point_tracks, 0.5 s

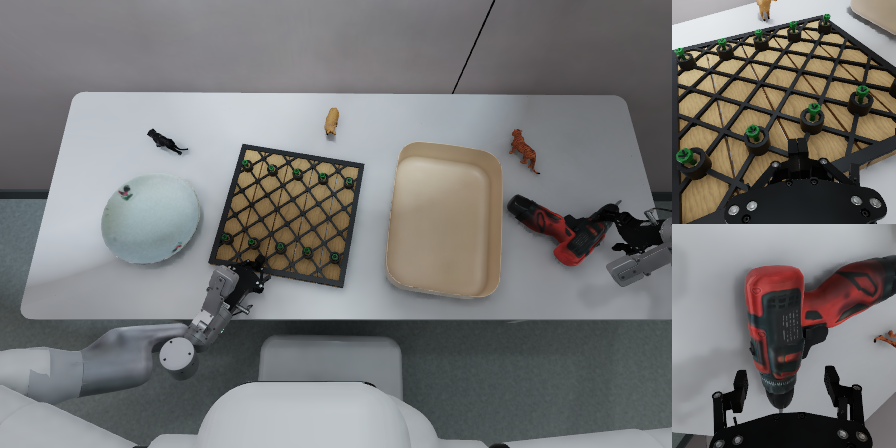R 590 19 851, -16 3 99, -62 -78 -8, 71. L -169 81 882, 47 -68 56, 86 48 -15, 0. Camera 909, 1 -32 -95
0: (665.0, 232.7, 0.733)
1: (622.3, 249.1, 0.855)
2: (598.3, 216.5, 0.848)
10: (226.4, 302.9, 0.815)
11: (263.9, 262.5, 0.881)
12: (256.4, 258.1, 0.884)

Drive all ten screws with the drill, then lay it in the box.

0: (663.3, 234.6, 0.741)
1: (621.5, 251.0, 0.863)
2: (597.6, 218.5, 0.856)
10: (226.3, 302.8, 0.815)
11: (264.0, 262.5, 0.881)
12: (256.5, 258.0, 0.884)
